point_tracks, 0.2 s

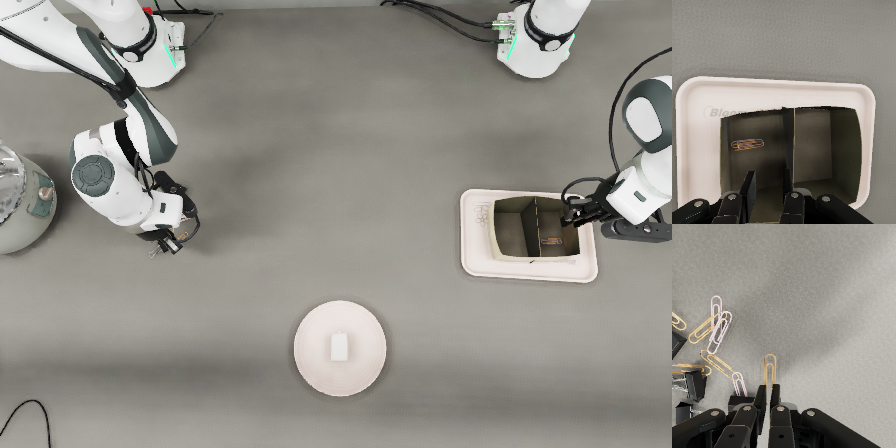R -387 43 1058, 3 35 94, 70 66 -27, 9. L 492 -6 927, -18 36 92, -98 -8 -17, 27. Camera 1035, -4 -34 -94
0: (152.1, 224.3, 0.946)
1: (169.5, 238.0, 1.062)
2: (176.7, 246.0, 1.055)
10: (615.9, 197.2, 0.817)
11: (562.1, 220.1, 0.923)
12: (582.1, 221.9, 0.931)

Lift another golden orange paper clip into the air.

0: (148.6, 218.6, 0.935)
1: (168.5, 233.4, 1.050)
2: (173.7, 239.1, 1.045)
10: (616.4, 196.7, 0.820)
11: (563.5, 218.7, 0.927)
12: (583.3, 220.0, 0.935)
